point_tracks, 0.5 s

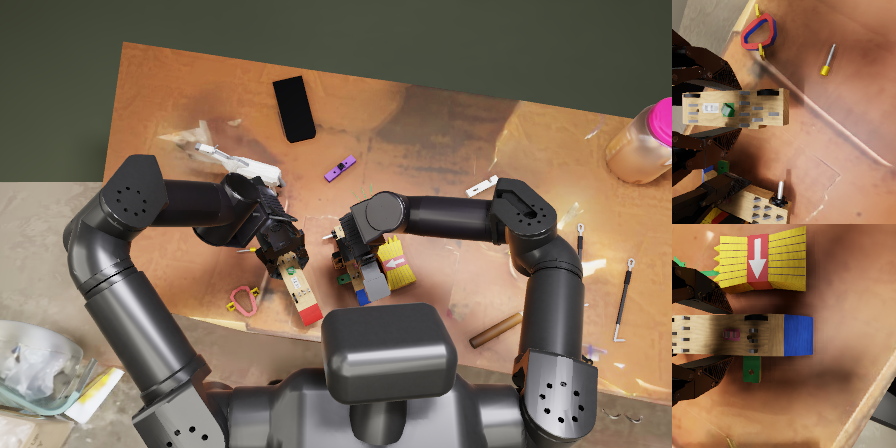R 41 82 1334, -3 23 97, -94 33 -11, 53. L -106 102 1261, 11 53 84, 90 -42 15, 46. Camera 1315, 1 -32 -95
0: (356.5, 248.6, 1.217)
1: (367.0, 252.8, 1.338)
2: (339.0, 263.0, 1.330)
10: (279.5, 242.3, 1.160)
11: (302.8, 262.5, 1.265)
12: (276.5, 274.9, 1.256)

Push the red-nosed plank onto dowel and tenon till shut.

0: (362.5, 260.8, 1.198)
1: (368.9, 257.0, 1.321)
2: (341.9, 266.7, 1.313)
10: (279.6, 242.3, 1.159)
11: (293.8, 266.7, 1.262)
12: (285.6, 270.6, 1.259)
